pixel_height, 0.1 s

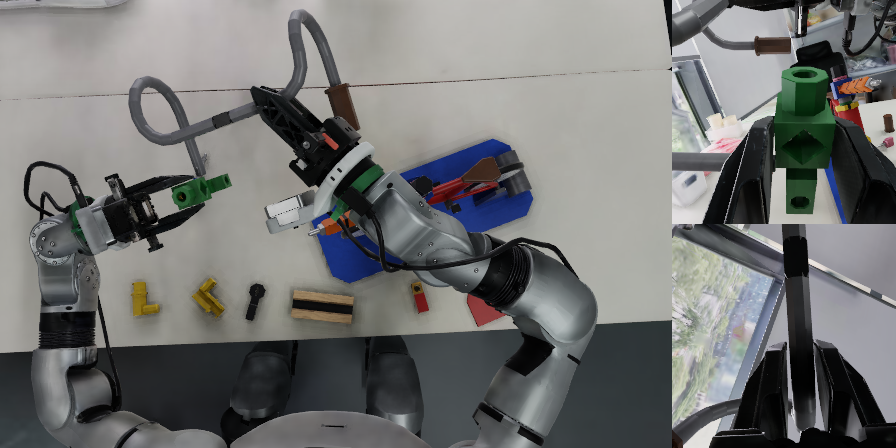R -72 500 195, -72 -4 69, -30 -88 -36, 12. L -170 612 125, 94 -21 27, 33 28 -90, 26. Camera 862, -1 99 15, 100 1 0

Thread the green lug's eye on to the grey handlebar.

R266096362500500500488 L192193247499501501474
